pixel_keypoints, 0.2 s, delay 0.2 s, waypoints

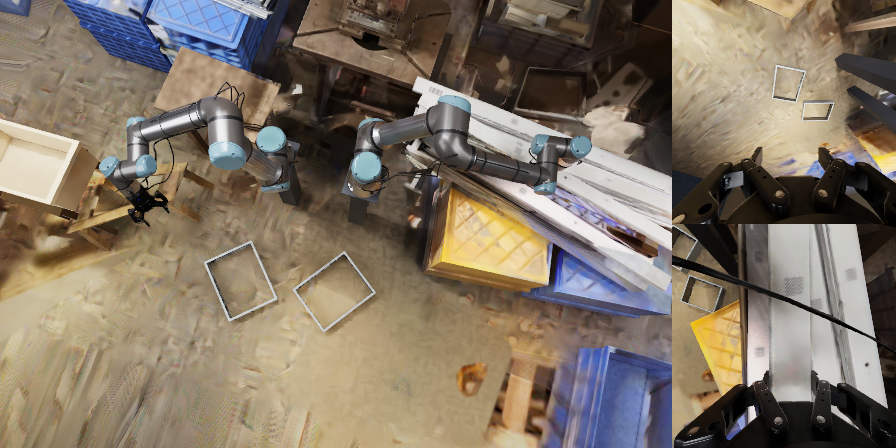R 874 -222 2150, 1 18 98, 55 -82 14, 63. L -710 -22 2083, 34 62 71, 82 -57 10, 88. Camera 3012, 0 -18 -98

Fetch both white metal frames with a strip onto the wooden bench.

R717375516704396516707383514 L306463500336481500313503500
